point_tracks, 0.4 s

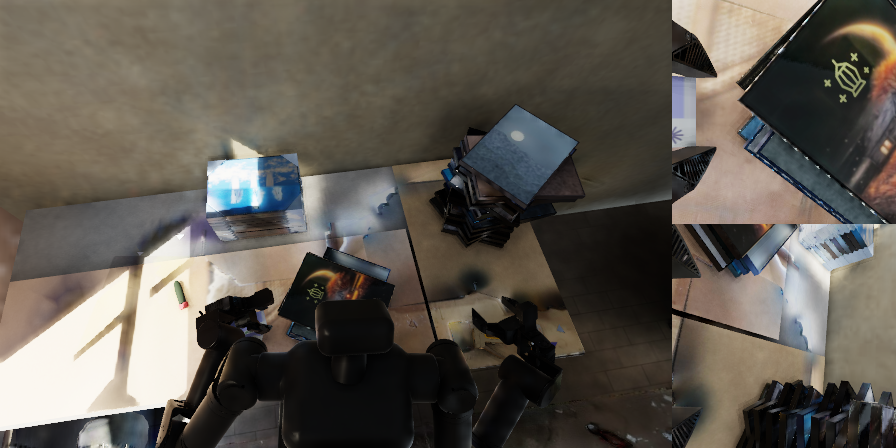R 472 250 1265, -30 -40 86, 94 -30 19, 103. L -239 323 1364, 35 33 88, 30 85 -43, 63. Camera 1538, 1 -46 -89
0: (509.8, 325.9, 1.161)
1: (467.3, 309.0, 1.253)
2: (500.7, 296.1, 1.277)
10: (247.3, 313.6, 1.259)
11: (269.1, 329.7, 1.346)
12: (263.9, 306.7, 1.382)

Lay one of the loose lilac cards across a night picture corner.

10: (252.5, 307.0, 1.267)
11: (273.5, 322.5, 1.356)
12: (268.5, 301.2, 1.390)
